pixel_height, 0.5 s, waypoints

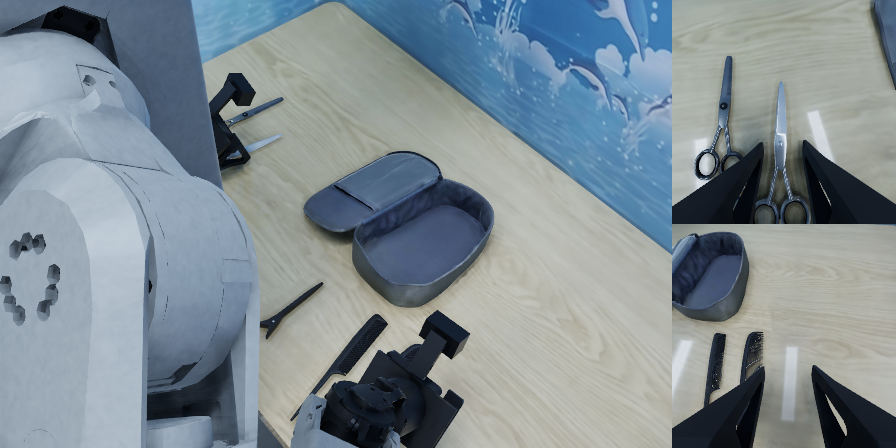R 107 864 427, 46 71 54, 75 2 -66, 49. L -151 930 857, 51 77 38, 52 7 -85, 39. Camera 948, 0 79 61, 100 0 0

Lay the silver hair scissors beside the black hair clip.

R430390084501500500501 L236150016500498501501
